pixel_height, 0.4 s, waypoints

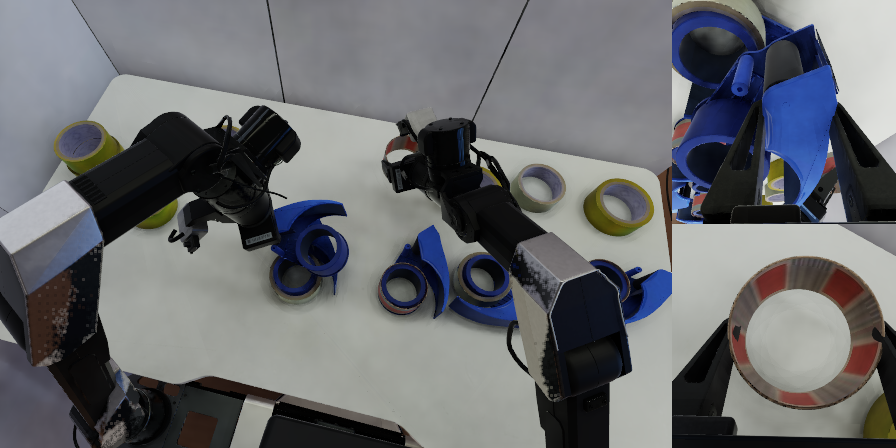R 127 605 416, -23 61 76, 95 -3 31, 78. L -99 559 263, 17 97 16, -25 -11 96, 39. Camera 690, 0 91 42, 100 0 0

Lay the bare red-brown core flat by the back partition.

R408163043497504503460 L272223131500500500461
